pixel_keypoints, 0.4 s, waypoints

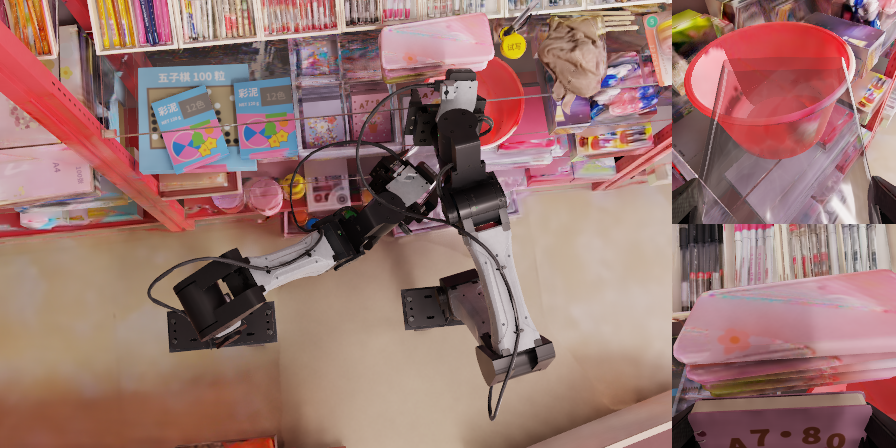R 163 -213 1347, -12 -78 62, 99 -6 12, 75. L 153 -98 1516, 60 -63 50, 74 67 -3, 81. Camera 1636, 0 -17 -99

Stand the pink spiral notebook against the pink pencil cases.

R624386498585302494635293486 L560475502614428496575387499
